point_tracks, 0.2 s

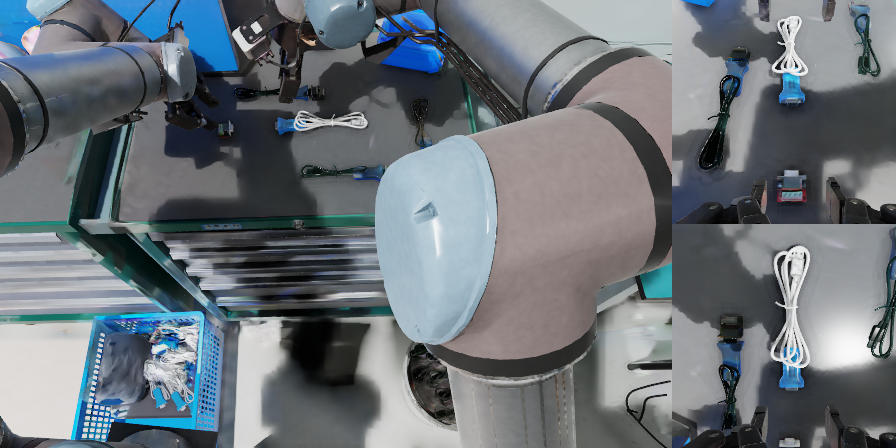R -91 -245 826, -22 44 87, 5 90 -44, 50. L -238 -209 881, 51 35 79, 6 90 -44, 51. Camera 751, -4 -44 -90
0: (294.8, 33.0, 0.721)
1: (284.9, 72.0, 0.841)
2: (285.1, 101.8, 0.811)
10: (160.7, 76.2, 0.786)
11: (210.2, 129.2, 0.865)
12: (212.4, 99.7, 0.896)

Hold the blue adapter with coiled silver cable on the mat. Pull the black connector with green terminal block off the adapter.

0: (294.7, 32.7, 0.721)
1: (284.9, 71.7, 0.841)
2: (285.0, 101.6, 0.810)
10: (157.8, 70.3, 0.775)
11: (208.3, 124.3, 0.854)
12: (210.6, 94.7, 0.885)
